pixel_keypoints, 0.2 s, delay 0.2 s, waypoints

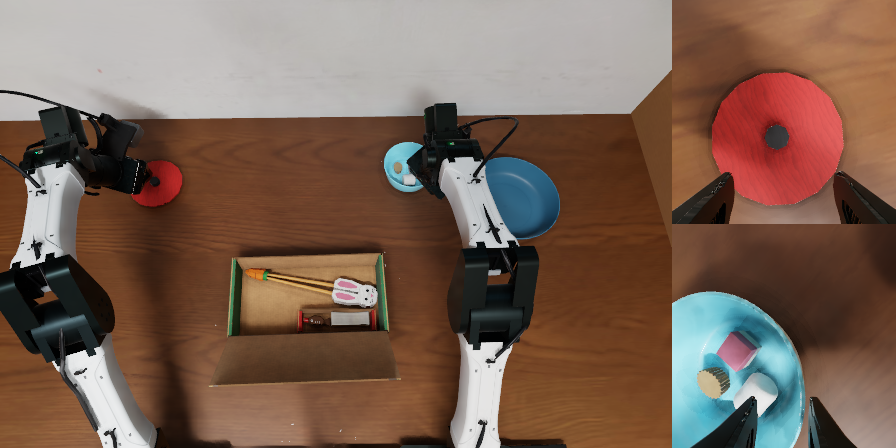R 200 -106 953, 7 1 100, 66 75 -5, 24. L -414 -107 918, 15 -9 98, 95 28 -12, 49. Camera 896, 1 -41 -91

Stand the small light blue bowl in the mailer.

R597425522585427519597445518 L266424509320434508288420509
